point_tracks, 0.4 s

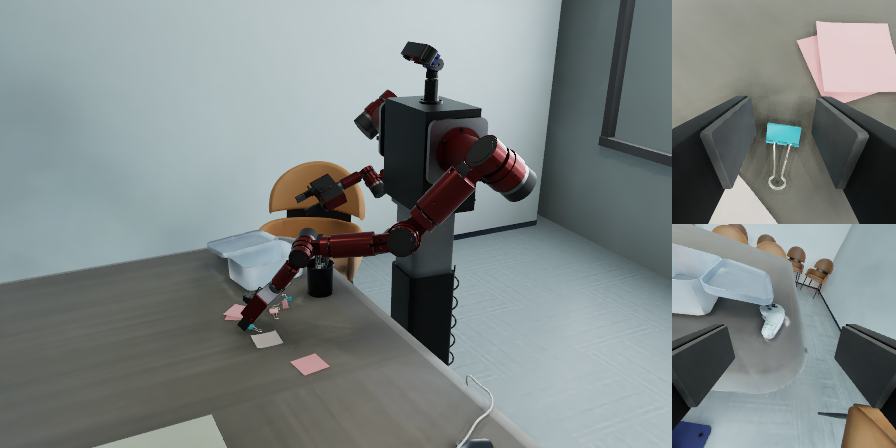R -121 -71 2383, -87 47 -16, -43 -55 71, 78. L -246 271 1782, -55 67 49, 38 -32 87, 40. Camera 890, 0 -94 -34
0: (331.7, 190.4, 2.402)
1: (309.1, 212.0, 2.348)
2: (298.9, 198.2, 2.418)
10: (269.9, 294.1, 1.723)
11: (253.7, 315.7, 1.808)
12: (243.0, 325.4, 1.756)

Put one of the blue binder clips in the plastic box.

10: (268.7, 295.6, 1.726)
11: (249.0, 320.2, 1.793)
12: (245.5, 323.5, 1.776)
